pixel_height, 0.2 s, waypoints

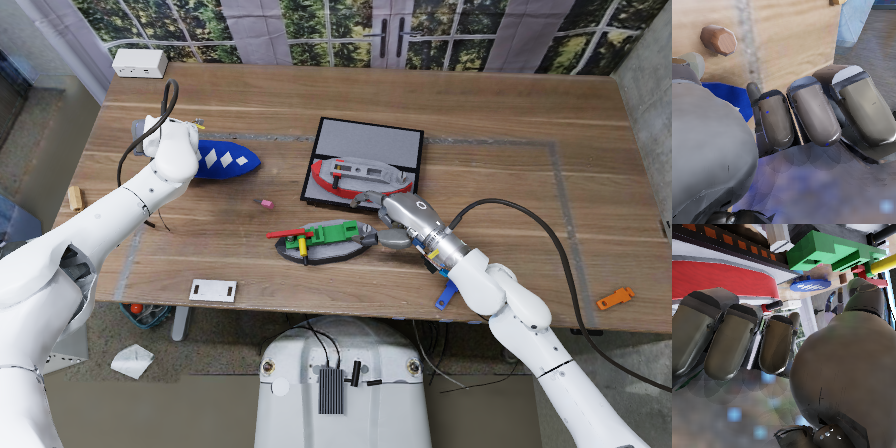R 36 736 346, -72 69 10, 0 15 -99, 59, tips -75 -130 229, -75 -202 229, -31 -144 132, -12 -150 119, 3 -158 114. L -421 792 520, -37 87 -34, -68 0 73, 46, tips -72 137 223, -71 194 223, -29 146 128, -12 151 120, 5 160 111. Camera 855, -1 91 42, 100 2 0

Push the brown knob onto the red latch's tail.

R359223120500500500503t500500500i500500500r500500500 L167169063500500500502t500500500i500500500r500500500
